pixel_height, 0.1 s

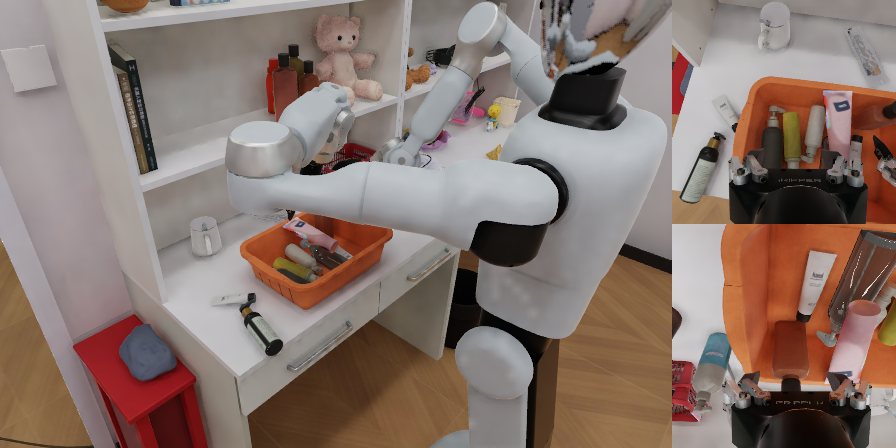R 10 691 1203, -55 72 43, -62 0 -79, 86. L -90 593 1022, -25 94 22, 59 -3 81, 75. Camera 835, 0 53 85, 100 0 0

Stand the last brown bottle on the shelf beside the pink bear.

R333212127501502501501 L300211242500500500499
